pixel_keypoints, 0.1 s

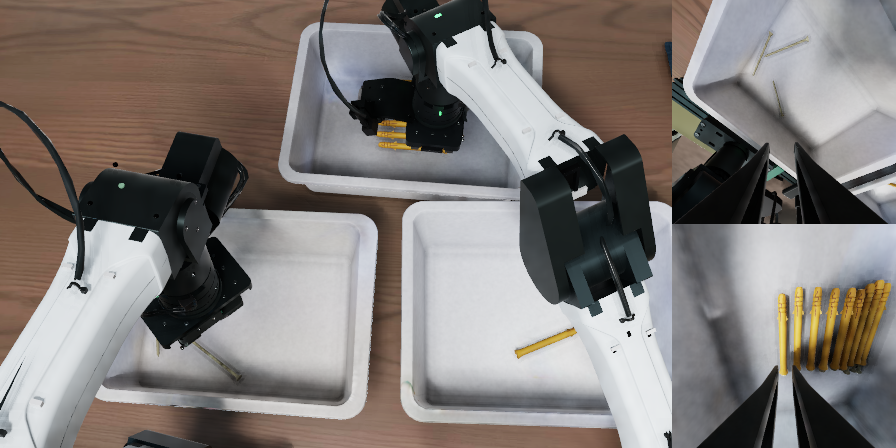R 126 -115 938, 5 30 95, 14 -95 29, 14. L -139 101 756, 0 45 89, 78 -56 28, 26. Camera 873, -10 -38 -92

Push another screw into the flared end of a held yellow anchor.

R608276427596359440600326437 L352600563386654548357693545
